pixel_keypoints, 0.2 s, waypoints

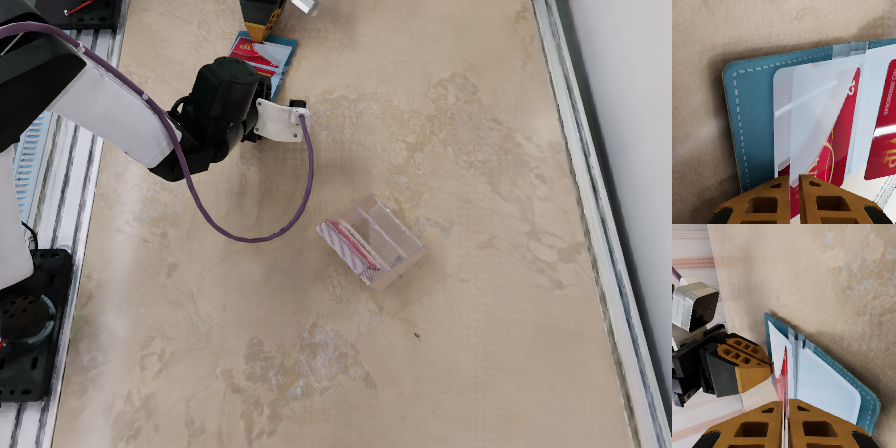R -111 -208 888, 26 -56 79, -16 78 60, 0. L -129 -314 974, -19 91 37, -20 33 -92, 0. Camera 753, 1 -44 -90

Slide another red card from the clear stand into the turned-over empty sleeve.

R401341509430282509429302509 L433120500421218500425218500
